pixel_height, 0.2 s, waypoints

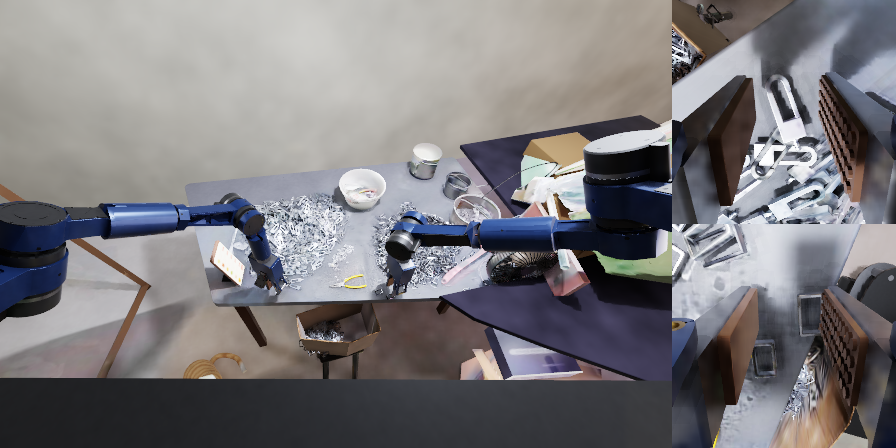R 185 854 436, 0 100 0, 33 0 -94, 29. L -195 852 435, 0 100 0, -88 0 48, 29. Base. Camera 890, 0 77 64, 100 0 0

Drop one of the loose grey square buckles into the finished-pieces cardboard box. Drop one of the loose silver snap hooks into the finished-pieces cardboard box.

R392289033500498500501 L275288035500495500499 B500500500
